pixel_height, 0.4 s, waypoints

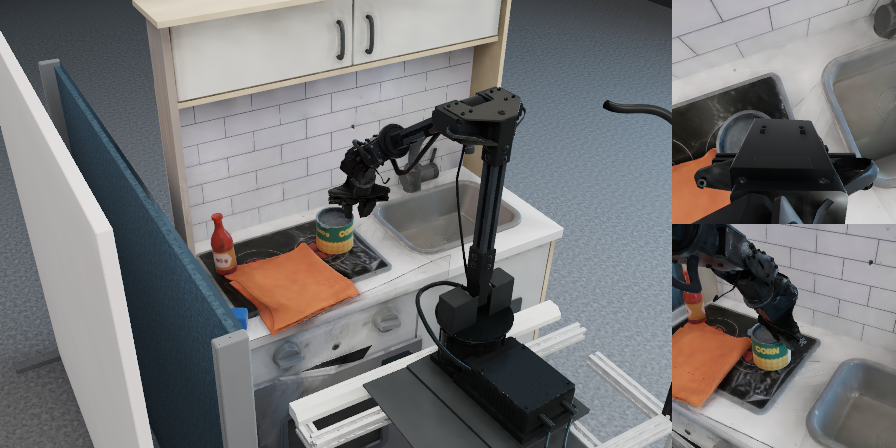R 31 681 1089, -12 89 45, 98 5 18, 15. Camera 746, 0 55 84, 100 0 0

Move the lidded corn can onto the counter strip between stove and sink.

R355211061500500500490
